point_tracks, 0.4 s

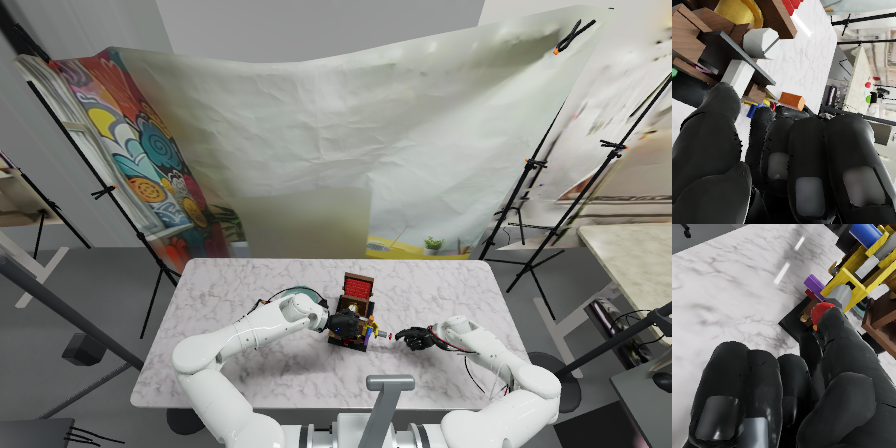R 245 449 1213, -95 -28 14, 11 -70 -70, 10, tips 26 -144 203, 33 -146 185, 12 -122 113, 25 -126 115, 25 -115 98. L 46 363 1119, 11 22 97, 97 18 -15, 25, tips -13 151 189, -2 173 194, -9 130 109, -4 127 98, 8 126 85. Camera 1320, 1 -69 -73
0: (426.7, 346.0, 1.196)
1: (396.2, 337.5, 1.224)
2: (398.1, 334.2, 1.202)
3: (0.026, -0.144, 0.203)
4: (0.033, -0.146, 0.185)
5: (0.012, -0.122, 0.113)
6: (0.025, -0.126, 0.115)
7: (0.025, -0.115, 0.098)
10: (345.7, 325.3, 1.003)
11: (354.3, 323.4, 1.115)
12: (342.4, 320.6, 1.122)
13: (-0.013, 0.151, 0.189)
14: (-0.002, 0.173, 0.194)
15: (-0.009, 0.130, 0.109)
16: (-0.004, 0.127, 0.098)
17: (0.008, 0.126, 0.085)

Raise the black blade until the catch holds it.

0: (426.7, 346.0, 1.196)
1: (396.2, 337.5, 1.223)
2: (398.0, 334.2, 1.203)
3: (0.026, -0.143, 0.203)
10: (346.8, 322.5, 1.027)
11: (355.5, 321.4, 1.139)
12: (343.0, 318.3, 1.147)
